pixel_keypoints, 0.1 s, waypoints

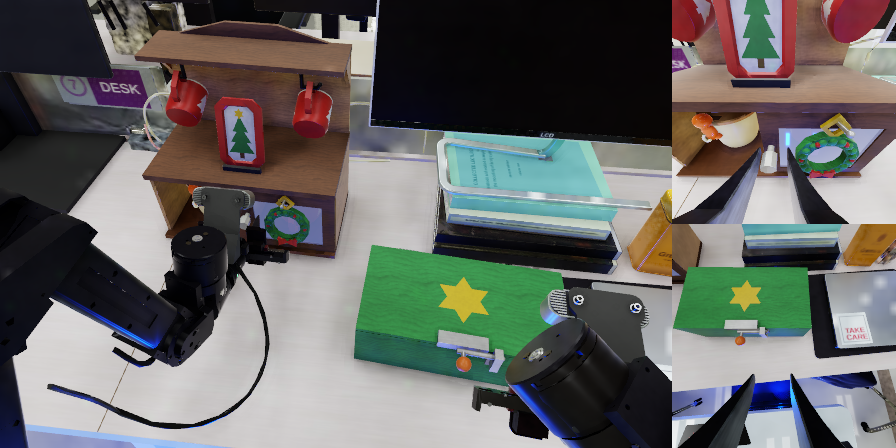R 208 163 448, 11 11 99, 98 14 -13, 35. L -141 -4 725, 16 -56 81, 99 12 -11, 31. Camera 607, 0 -69 -72

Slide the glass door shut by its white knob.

R771814498681743499745759498 L382571501427501502393496502
